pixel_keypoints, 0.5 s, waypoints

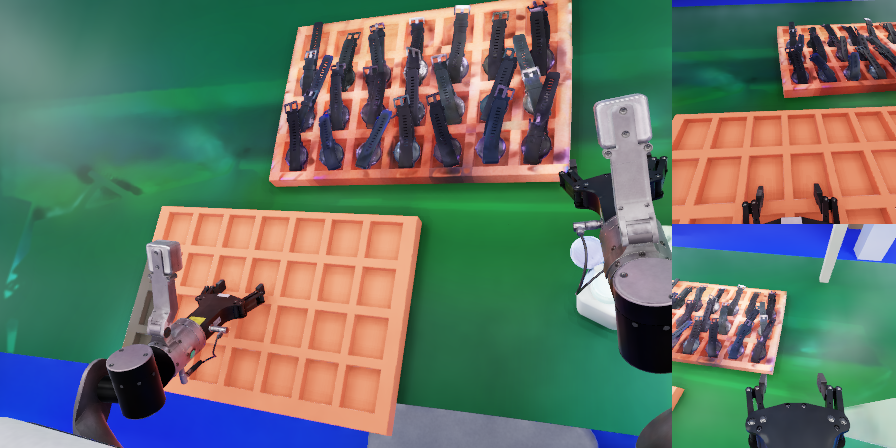R 321 -68 682, 23 -58 79, 93 -12 -36, 71. L -163 110 976, 39 -39 83, 91 5 -40, 71. Camera 863, -36 -34 -87

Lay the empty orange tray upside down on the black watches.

L348662459415597459368595463
